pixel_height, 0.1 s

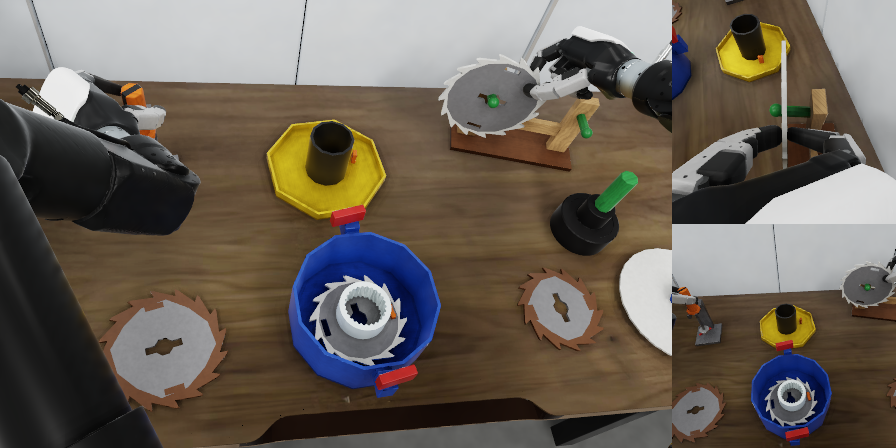R 362 564 613, -71 70 2, 10 7 99, 3, tips -5 132 176, -4 153 173, -14 122 115, -33 124 111, -52 127 109. L -169 537 488, 34 57 75, -89 -7 45, 43, tips 10 110 183, 8 172 178, 17 124 114, 36 124 110, 55 128 108. Camera 724, 12 84 53, 99 -14 0

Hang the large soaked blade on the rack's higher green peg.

R524085154500500501497t500500500i500500500m500500500 L134100187500500500507t500500500i500500500l500500500
